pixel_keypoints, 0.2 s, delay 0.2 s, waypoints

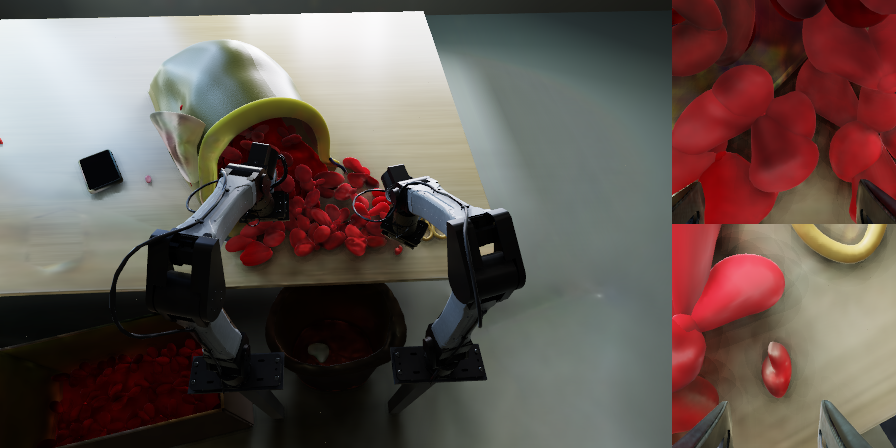R 173 41 972, 9 43 90, 85 45 -29, 42. L -173 -23 937, -2 24 97, 100 -4 3, 71. Camera 898, 0 -55 -83

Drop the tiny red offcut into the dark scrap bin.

R566496510554518508572532510 L424466502450486502417488502
